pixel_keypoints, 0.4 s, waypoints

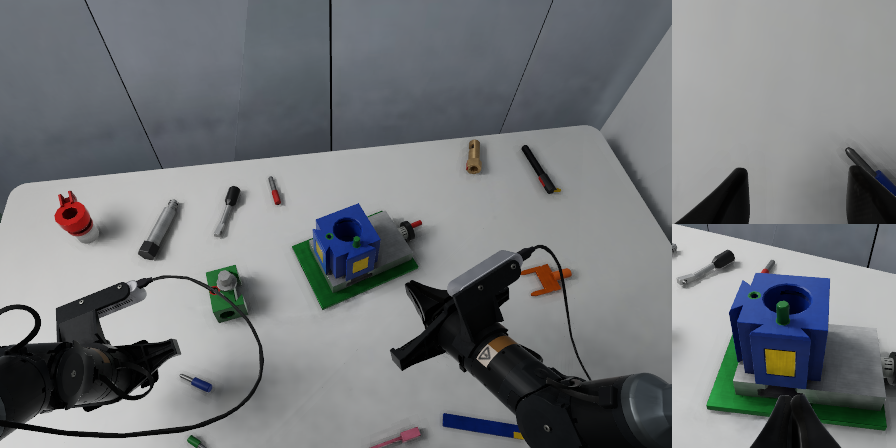R 103 88 606, -48 -41 77, 85 -45 29, 0. L -271 201 626, -2 30 95, 91 -38 14, 44. Camera 710, 0 -55 -83

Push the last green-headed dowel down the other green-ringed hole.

R645686500573606500585595500 L249729498320738485273790467
